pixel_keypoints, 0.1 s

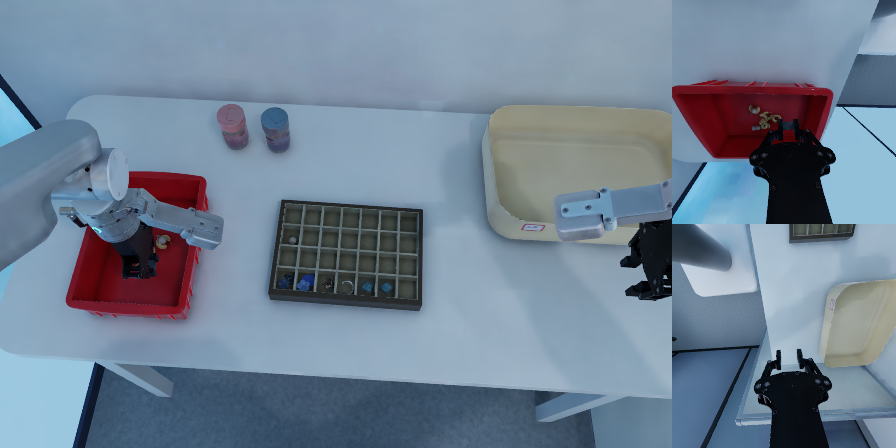R 353 59 634, 0 45 89, 7 -89 45, 29. L -286 61 829, -1 46 89, 0 89 -46, 17. Camera 862, 0 -45 -89

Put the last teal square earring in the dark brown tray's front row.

R855508500802608499795543502 L283494474310563479314534477
